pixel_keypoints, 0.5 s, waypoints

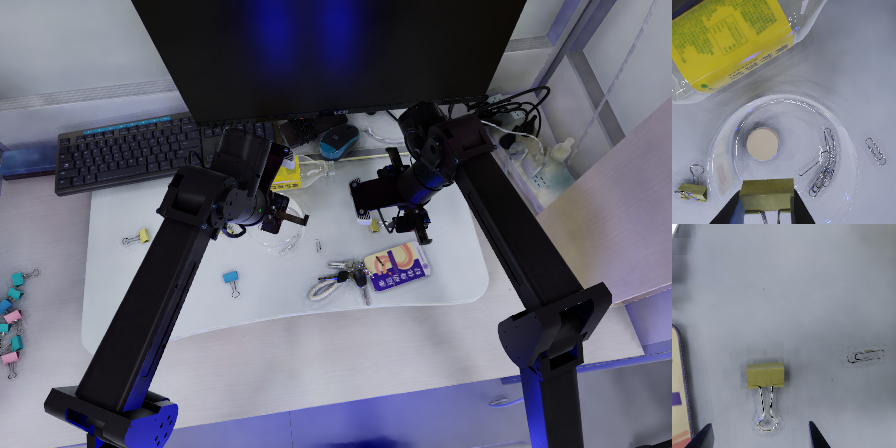R 91 -19 764, -35 38 86, -26 -92 31, 46. L -116 -23 717, 12 3 99, 95 30 -13, 24. Camera 814, 0 -40 -92

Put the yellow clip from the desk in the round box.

R576448539550520531538468534 L418471551448490543428481542
